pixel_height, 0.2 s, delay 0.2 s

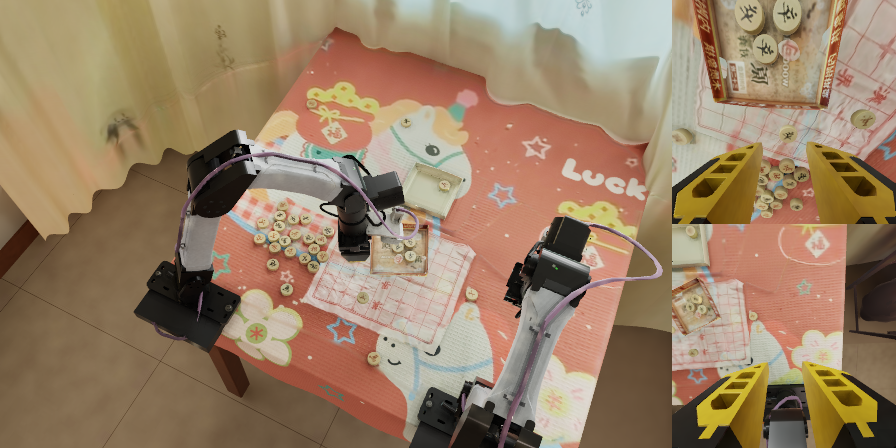R 339 997 453, 15 94 29, 89 0 -45, 34. L 43 1165 656, 10 99 3, 1 3 -100, 44. Camera 1223, 0 85 52, 100 0 0

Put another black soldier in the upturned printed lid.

R532299226500500500501 L354253028497500510501
